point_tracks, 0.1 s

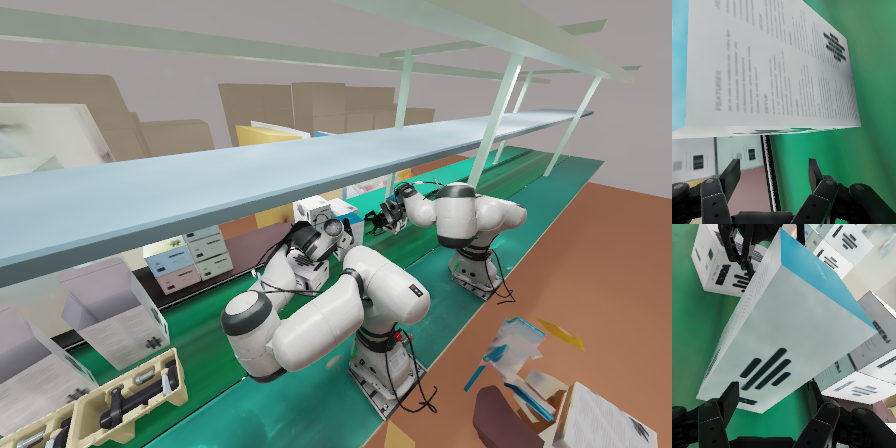R 157 26 1226, -89 43 14, -37 -87 33, 70. L -27 81 1117, -4 20 98, 26 95 -18, 70. Camera 790, 1 -85 -53
0: (382.7, 219.5, 1.209)
1: (366.6, 235.6, 1.211)
2: (360.2, 221.8, 1.241)
10: (331.4, 236.4, 1.000)
11: (333.0, 248.0, 1.109)
12: (328.7, 231.3, 1.125)

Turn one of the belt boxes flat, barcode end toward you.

0: (380.7, 219.9, 1.211)
1: (365.0, 236.2, 1.206)
2: (358.1, 222.5, 1.235)
10: (333.3, 233.4, 1.018)
11: (335.3, 245.4, 1.126)
12: (329.3, 229.7, 1.143)
